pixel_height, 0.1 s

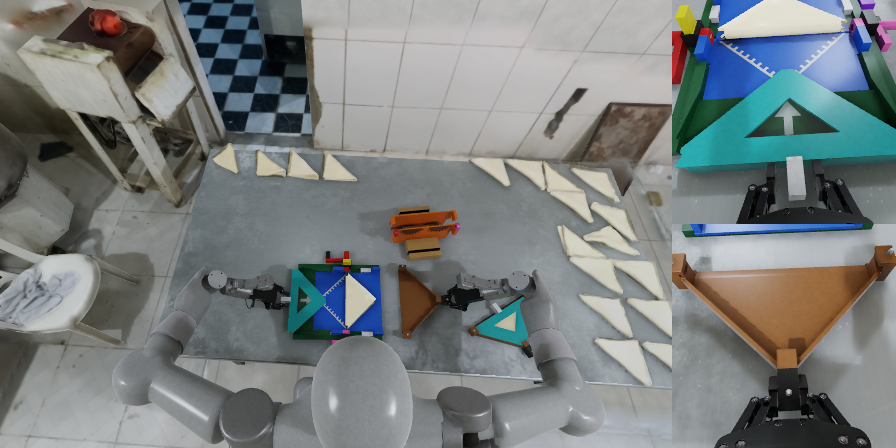R 381 1193 363, -71 70 2, 2 0 100, 18. L -178 1206 371, 80 59 -2, -2 0 -100, 35. Camera 1227, 0 87 49, 100 0 0

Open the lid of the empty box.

R445300040500500500486 L283298028501500500501
